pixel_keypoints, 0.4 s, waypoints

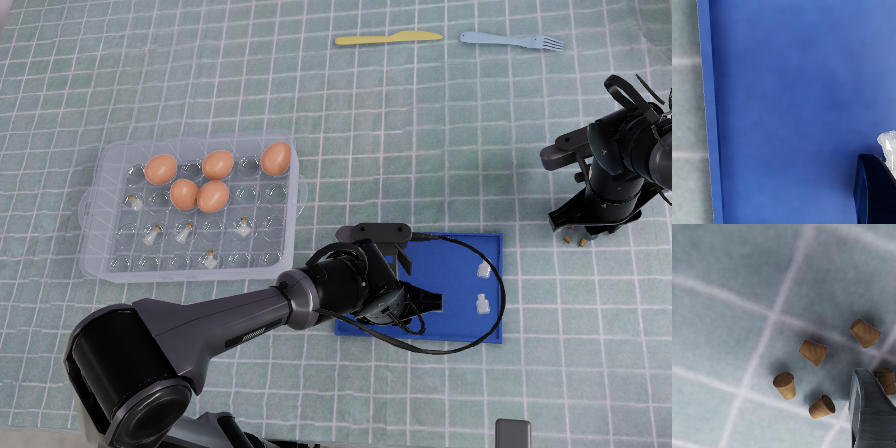R 346 2 862, 22 41 88, 94 -34 -7, 17. L 72 113 875, 20 27 94, 98 1 -21, 17. Camera 863, -21 -38 -90

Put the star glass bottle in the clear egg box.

R778427479751500481775486482 L538591474565617478540615477
